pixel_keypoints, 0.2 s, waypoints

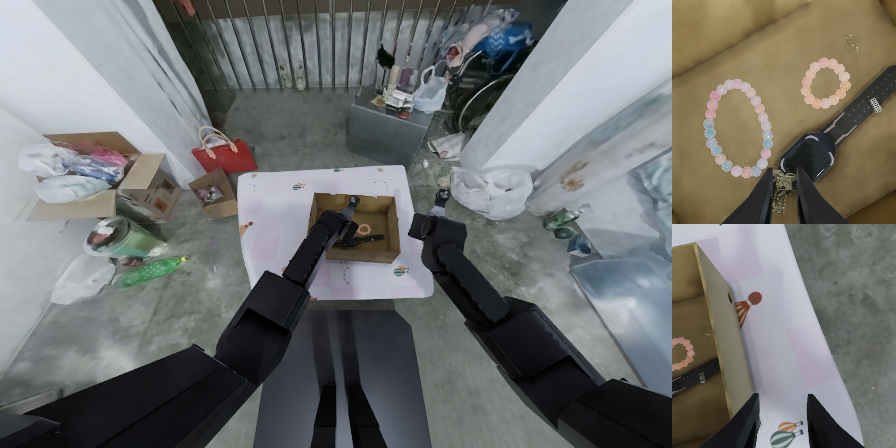R 263 13 576, 16 -2 99, 95 28 -15, 29. L 36 17 677, 26 10 96, 83 49 -27, 14. Base. Camera 688, 0 -50 -87

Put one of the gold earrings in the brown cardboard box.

R599510500576502501595511499 L506501539515508536511504530 B500500500
